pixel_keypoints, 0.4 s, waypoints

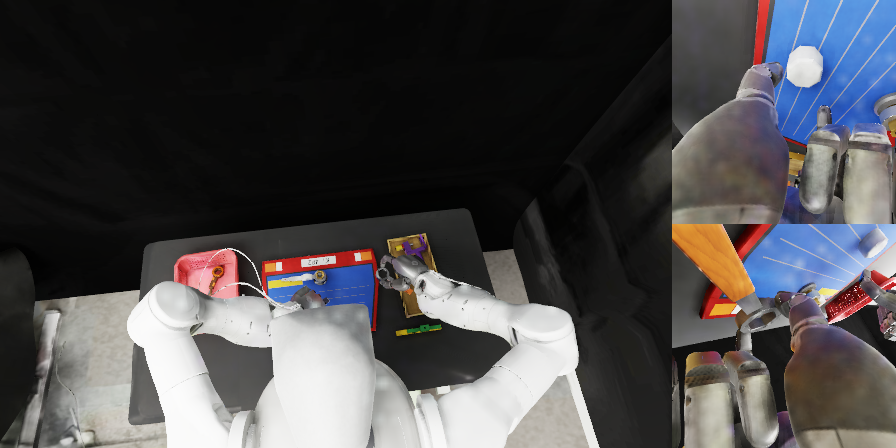R 155 162 1253, -49 32 81, -9 91 -41, 41, tips -53 -69 198, -49 -120 198, -26 -77 96, -8 -80 90, 10 -87 79. L -66 284 1221, 0 44 90, 38 -83 41, 57, tips -53 63 196, -52 129 197, -25 79 99, -6 81 93, 14 87 83. Camera 1295, -1 -43 -90

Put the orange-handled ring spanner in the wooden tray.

R602575517577578513575586527i500500500 L477620500485616502474654499t500501500i501499500
